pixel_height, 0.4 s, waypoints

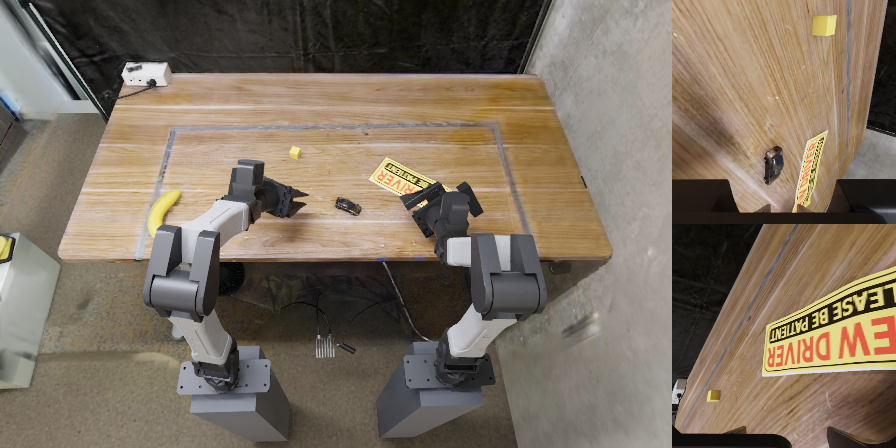R 208 898 606, -17 45 88, 55 78 -29, 70. L -68 854 599, 44 64 62, 25 -76 61, 23. Camera 965, 1 85 52, 100 -2 0

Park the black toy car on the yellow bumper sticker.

R399207061509460473502 L281210106501496500501
